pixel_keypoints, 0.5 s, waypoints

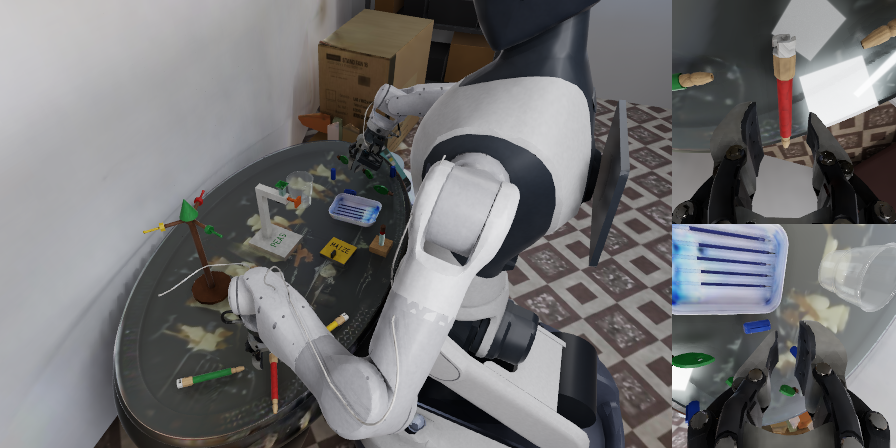R 55 -177 1352, -47 73 50, -88 -44 -18, 13. L -149 311 977, 0 72 69, 99 -10 10, 37. Camera 958, 0 -72 -69

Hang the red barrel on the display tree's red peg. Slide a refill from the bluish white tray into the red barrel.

R532380503521430507515428505 L430657500447697500426702501
